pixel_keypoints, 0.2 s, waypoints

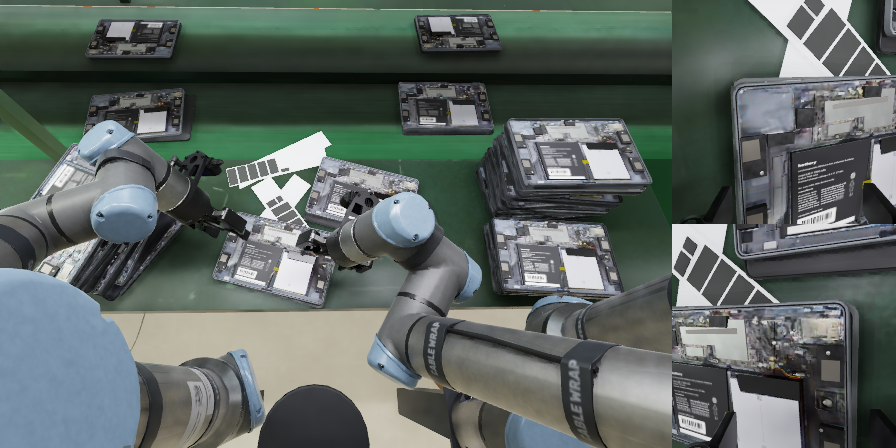R -31 75 737, -42 27 87, 87 40 30, 88. L -228 26 755, 39 48 78, 88 5 -48, 88. Camera 767, 2 -41 -91

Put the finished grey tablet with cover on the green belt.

R508537497462540498506567497 L359476499
